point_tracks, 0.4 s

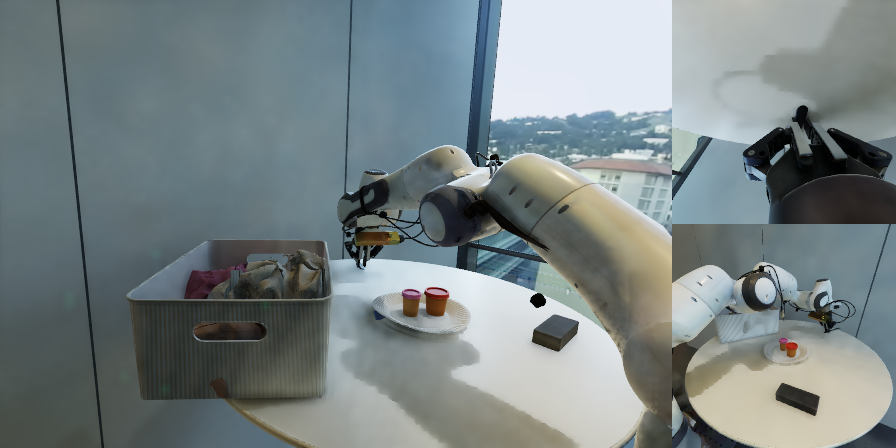R 88 137 1161, -9 84 53, -98 1 -17, 19. Camera 339, 3 -99 -16
0: (365.8, 234.8, 1.097)
1: (366.5, 262.9, 1.164)
2: (355.8, 263.2, 1.157)

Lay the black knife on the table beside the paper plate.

0: (366.7, 229.4, 1.092)
1: (364.9, 258.5, 1.155)
2: (359.3, 258.6, 1.152)
